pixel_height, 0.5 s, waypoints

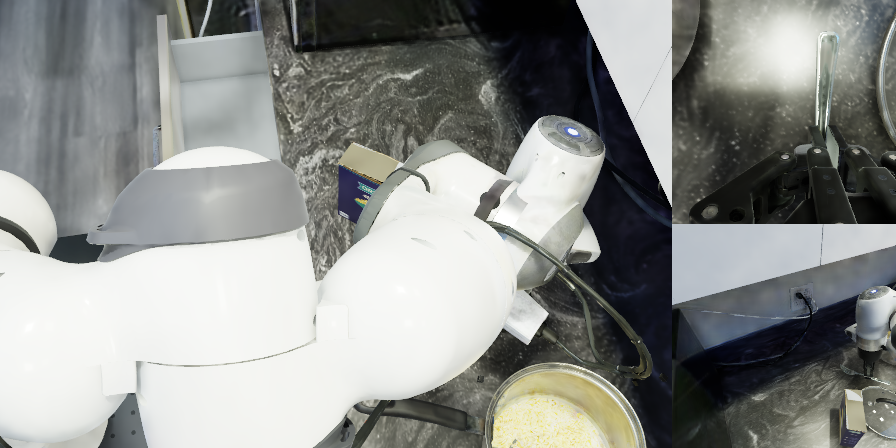R 189 929 425, -13 98 -15, -78 0 63, 9. Camera 943, 0 85 53, 100 0 0

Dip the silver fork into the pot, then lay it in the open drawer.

R481320090453476470492
